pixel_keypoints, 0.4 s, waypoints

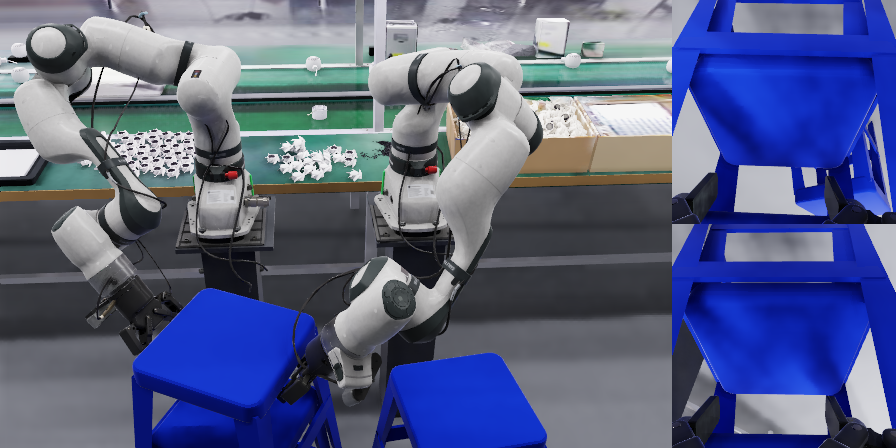R -92 316 1297, -56 55 62, -38 49 -78, 89. L -340 263 1382, 59 79 20, 38 -48 79, 89. Camera 891, 0 -84 -54

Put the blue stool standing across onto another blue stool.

R480700504460708506435767503 L314626493366666491337714490
